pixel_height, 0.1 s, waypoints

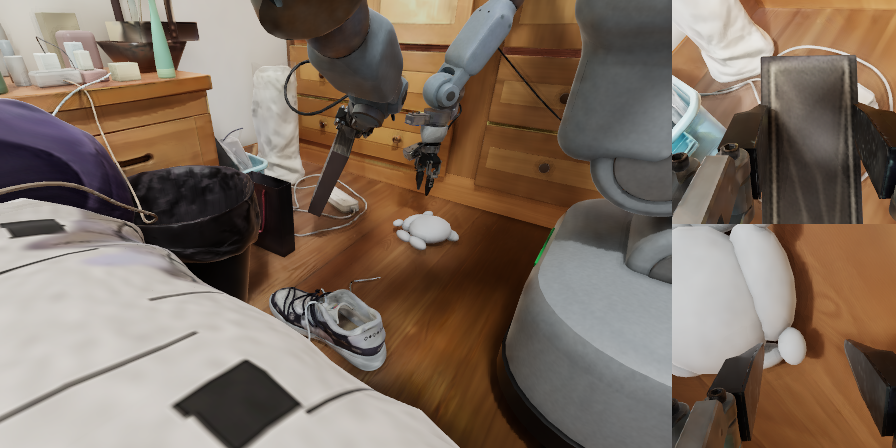R 275 451 1017, -4 100 0, -32 -1 95, 47. L 29 241 907, -16 48 86, 92 38 -4, 40. Camera 580, 0 49 87, 100 0 0

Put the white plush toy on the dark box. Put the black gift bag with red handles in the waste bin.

R435190123501493495499 L355141319499506501460
